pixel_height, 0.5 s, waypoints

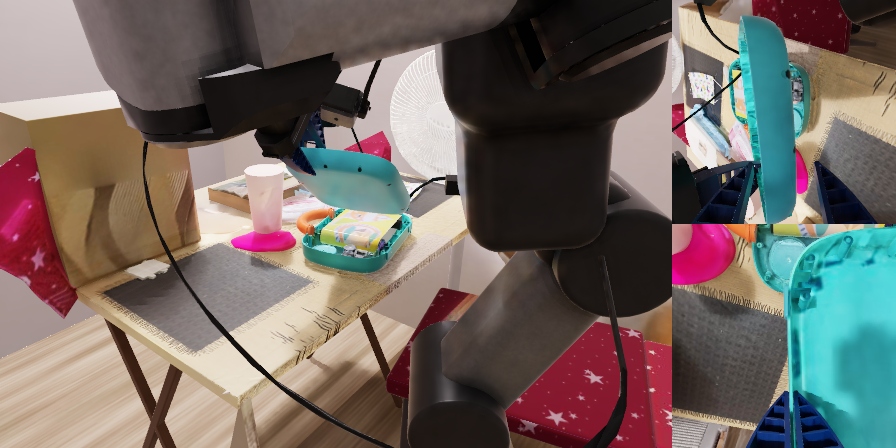R -58 264 815, -3 99 -11, 94 -1 -34, 3. L -34 198 703, 33 78 53, -29 62 -73, 43. Camera 459, 0 40 92, 100 0 0

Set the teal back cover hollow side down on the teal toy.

R302176194500500500497 L314157259501500500457
